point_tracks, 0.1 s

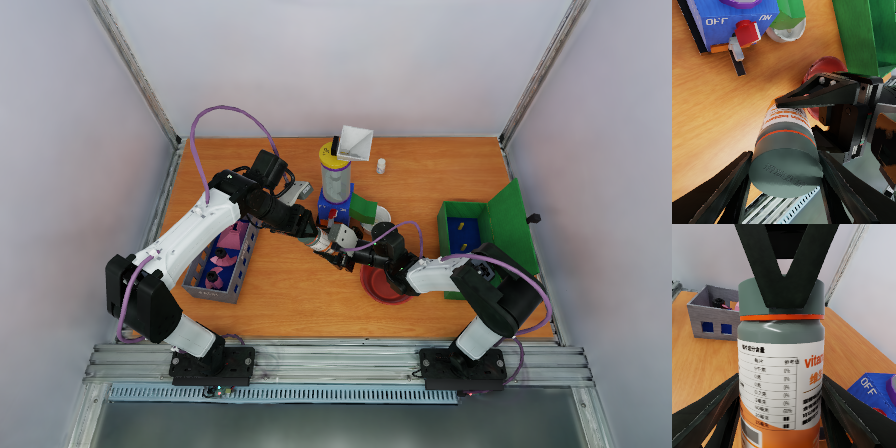R -34 45 912, -91 -20 37, 31 -92 26, 52. L -72 14 866, 57 37 74, 76 12 -64, 49. Camera 966, -1 -51 -86
0: (367.5, 253.2, 0.867)
1: (317.8, 255.8, 0.902)
2: (326.9, 228.9, 0.921)
10: (270.1, 209.9, 0.778)
11: (316.0, 232.1, 0.844)
12: (295.4, 228.2, 0.888)

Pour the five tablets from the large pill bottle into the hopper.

0: (366.7, 252.5, 0.864)
1: (316.8, 253.1, 0.897)
2: (325.3, 228.6, 0.913)
10: (271.2, 210.3, 0.778)
11: (313.1, 237.1, 0.846)
12: (299.5, 223.5, 0.888)
